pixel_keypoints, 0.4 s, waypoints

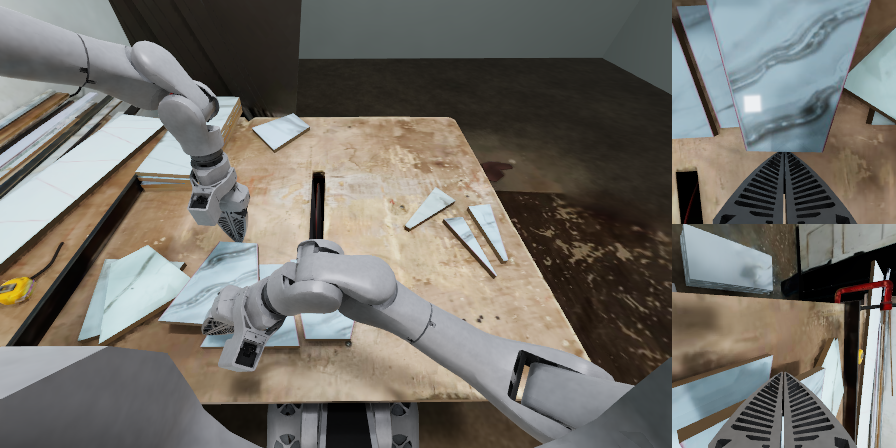R -259 214 553, -70 42 57, -71 -50 -50, 0. L -249 37 700, -1 68 73, -100 -6 4, 0. Base. Head 0 48. Camera 635, 0 -66 -75

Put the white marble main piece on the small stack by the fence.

R373632508353654506342650506 L366468503379518504386519504 B500500500
